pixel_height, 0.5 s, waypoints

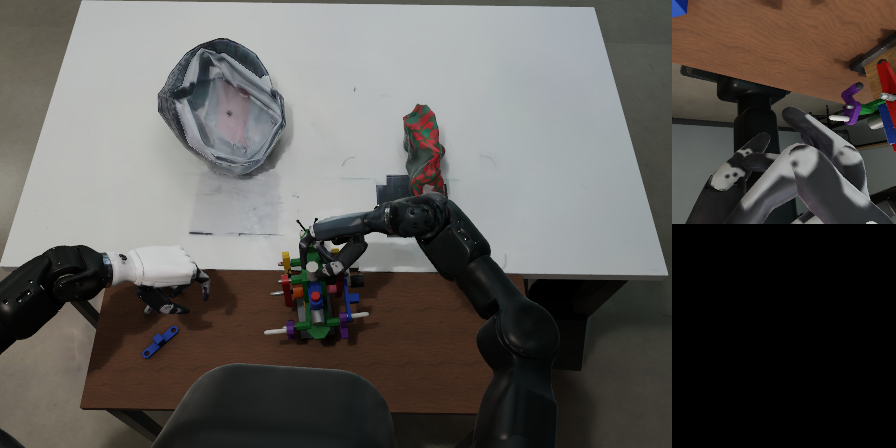R -35 927 426, -60 23 -76, -79 -3 62, 19, tips -74 91 151, -80 134 160, -83 101 130, -110 121 131, -96 103 84. L -231 963 382, 50 63 -59, 81 -10 58, 27, tips 65 98 154, 69 146 160, 74 111 130, 101 133 132, 88 112 84. Camera 1102, 1 87 49, 100 -1 0

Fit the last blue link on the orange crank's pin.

R312272173499500499481t500499500i500500500r500500500 L180313125529505532499t500500500i500499500m500500500
